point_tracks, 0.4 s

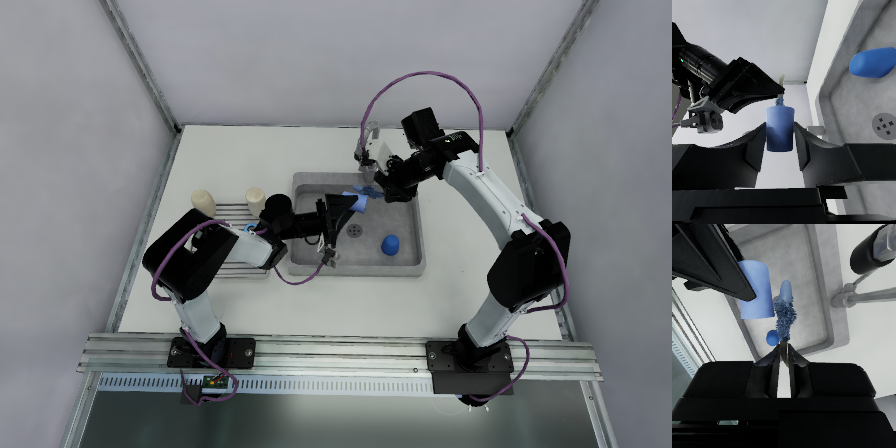R 126 -67 885, -55 23 81, 31 -84 45, 11. L 41 -44 881, 99 -13 8, -1 50 87, 42. Camera 931, 1 -50 -86
0: (424.6, 179.9, 0.788)
1: (386.4, 201.5, 0.878)
2: (389.5, 191.1, 0.892)
10: (303.5, 212.2, 0.871)
11: (352.4, 212.4, 0.908)
12: (353.6, 198.5, 0.854)

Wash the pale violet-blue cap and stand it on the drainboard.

0: (450.2, 196.7, 0.768)
1: (409.1, 214.0, 0.862)
2: (411.6, 207.5, 0.871)
10: (303.4, 212.1, 0.871)
11: (352.7, 207.6, 0.890)
12: (353.1, 203.1, 0.873)
